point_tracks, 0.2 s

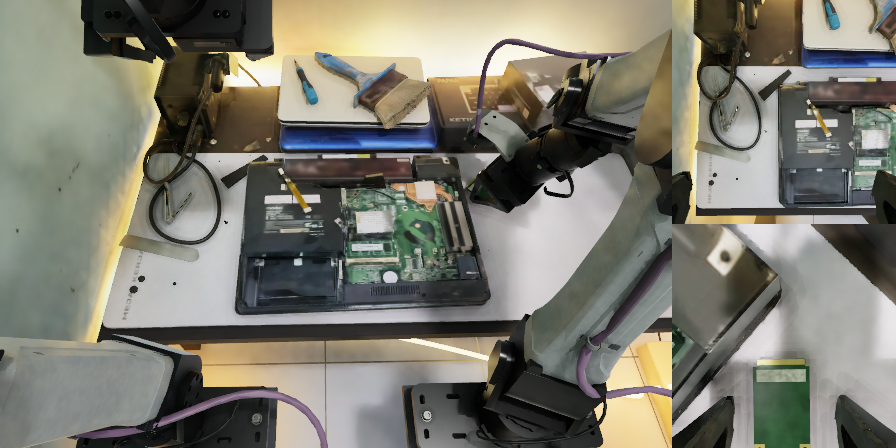R 234 -57 684, -31 24 92, 71 -58 39, 52. L -120 -157 398, -3 9 100, 100 -2 3, 90. Camera 563, 1 -54 -84
0: (546.3, 157.5, 0.573)
1: (474.2, 199.9, 0.670)
2: (501.4, 174.3, 0.698)
10: (149.2, -43.1, 0.279)
11: (263.1, 48.2, 0.400)
12: (139.8, 48.8, 0.397)

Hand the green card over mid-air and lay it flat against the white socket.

0: (545.4, 158.9, 0.574)
1: (474.9, 200.4, 0.672)
2: (500.3, 176.3, 0.698)
10: (148.9, -43.2, 0.279)
11: (262.9, 48.1, 0.400)
12: (139.6, 48.7, 0.397)
